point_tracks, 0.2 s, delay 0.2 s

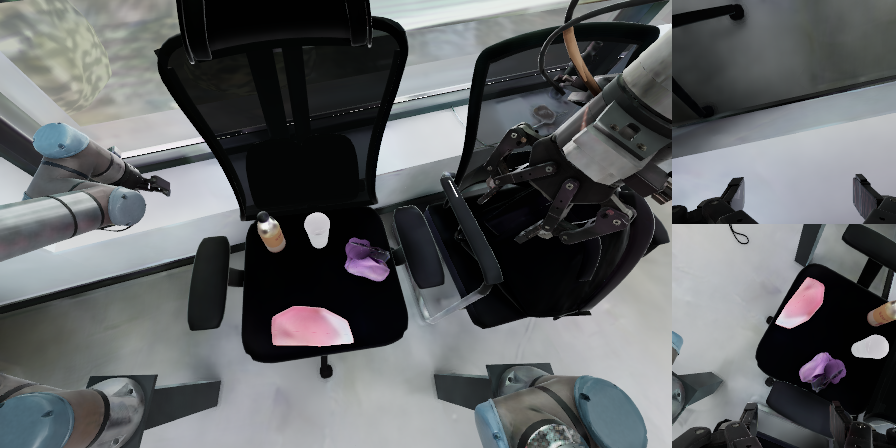R 224 -12 354, -18 48 86, -58 -76 31, 61. L -567 -92 834, -3 24 97, -100 7 -5, 87. Camera 950, 0 -47 -88
0: (597.0, 150.1, 0.251)
1: (529.4, 239.0, 0.342)
2: (482.2, 193.1, 0.367)
10: (125.8, 178.7, 0.718)
11: (136.4, 195.5, 0.832)
12: (171.7, 193.2, 0.837)

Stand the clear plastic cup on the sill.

0: (596.8, 150.2, 0.251)
1: (529.4, 239.1, 0.342)
2: (482.2, 193.2, 0.367)
10: (137.9, 179.8, 0.642)
11: (147.3, 197.3, 0.756)
12: (186.3, 193.9, 0.762)
